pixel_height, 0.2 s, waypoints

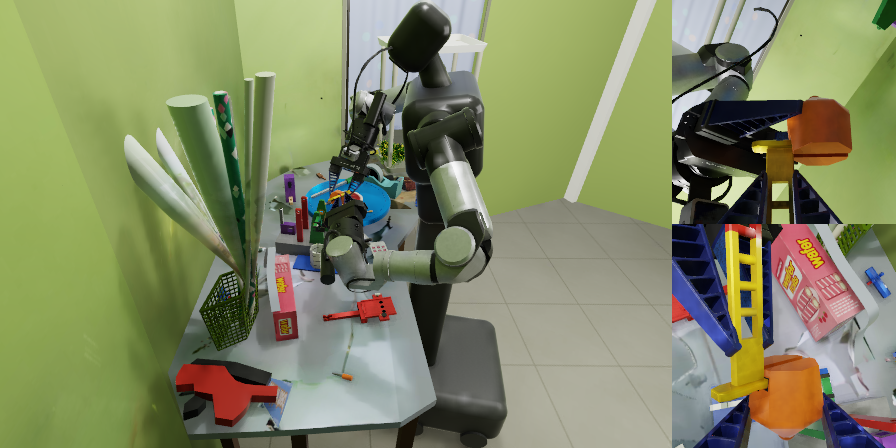R 7 614 1038, -36 75 -56, -92 -20 33, 44. L 19 588 996, -1 -3 100, -87 49 0, 18. Camera 886, 0 57 82, 100 0 0

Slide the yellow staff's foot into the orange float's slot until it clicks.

R338196273500500501456 L340198294499500501482
